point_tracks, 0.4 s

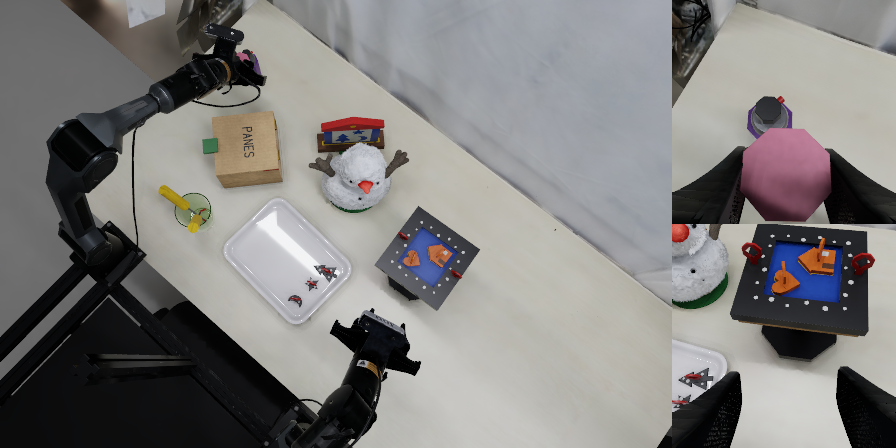R 91 183 1006, 32 -44 84, 89 44 -11, 55. L -216 -361 1237, 20 -38 90, 94 33 -7, 42. Camera 1273, 0 -24 -97
0: (367.9, 366.4, 0.905)
1: (367.0, 314.2, 1.010)
2: (403.8, 332.8, 1.002)
10: (220.0, 71.6, 1.129)
11: (253.4, 69.1, 1.235)
12: (228.0, 60.5, 1.239)

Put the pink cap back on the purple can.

0: (367.8, 366.4, 0.906)
1: (366.8, 314.2, 1.010)
2: (403.7, 332.9, 1.002)
10: (213.9, 68.9, 1.129)
11: (247.7, 65.5, 1.234)
12: (224.4, 57.7, 1.239)
